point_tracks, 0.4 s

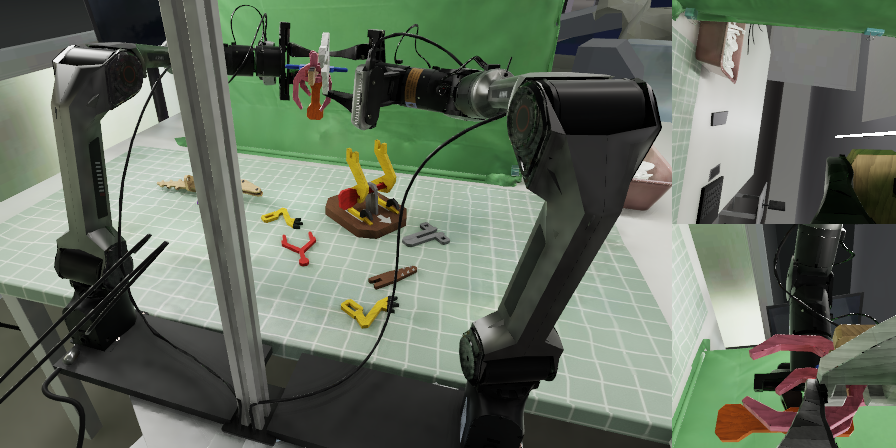R -4 -241 695, -84 -29 45, 5 -88 -47, 56. L -33 -324 869, 97 -4 22, 6 -89 -44, 24. Camera 531, 0 -84 -54
0: (401.5, 85.3, 0.641)
1: (332.6, 98.6, 0.713)
2: (334.6, 49.8, 0.677)
10: (259.2, 61.4, 0.843)
11: (319.9, 52.2, 0.860)
12: (319.0, 75.0, 0.879)

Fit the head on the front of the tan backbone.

0: (399.5, 84.0, 0.637)
1: (331.6, 84.8, 0.701)
2: (332.3, 62.6, 0.684)
10: (259.2, 61.4, 0.843)
11: (319.6, 58.4, 0.865)
12: (319.2, 68.9, 0.874)
